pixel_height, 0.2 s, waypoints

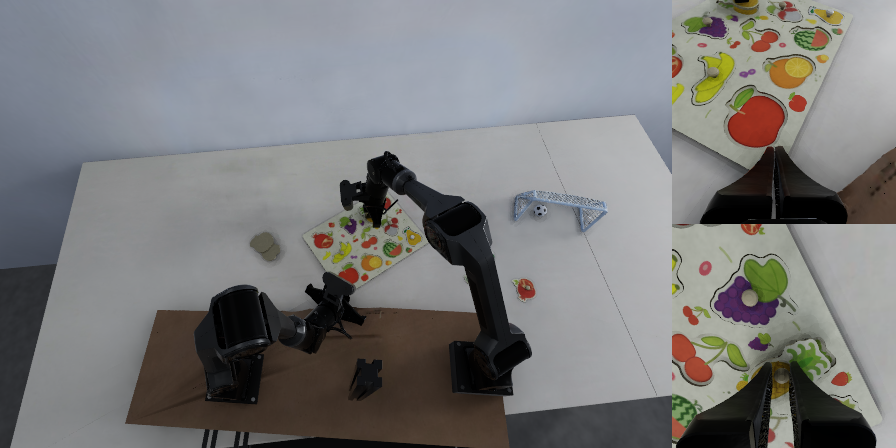R 86 944 521, -10 100 -2, -6 2 100, 11. L 17 959 289, 39 68 63, 85 0 -52, 0. Camera 976, -1 89 46, 100 1 0

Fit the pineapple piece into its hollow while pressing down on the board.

R369211034502500500489 L343296006496500503500
